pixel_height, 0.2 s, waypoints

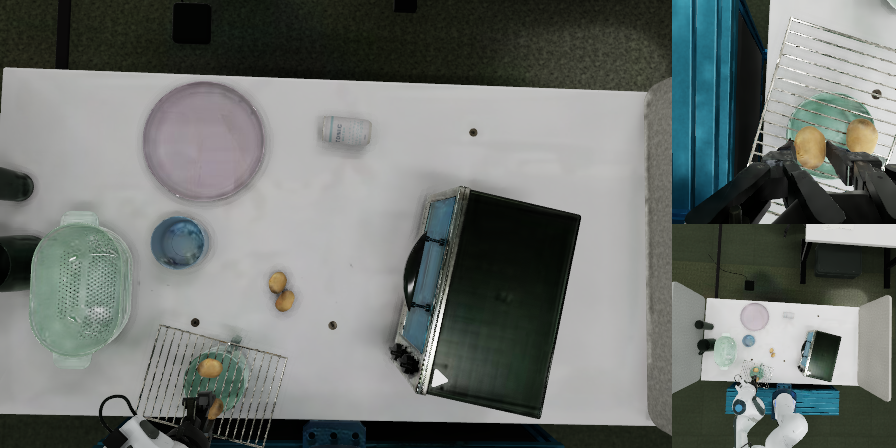R -218 811 -321, -2 100 1, -3 -1 100, 34. Camera 935, 3 100 4, 100 -3 0

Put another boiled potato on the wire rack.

R212405106499501499466
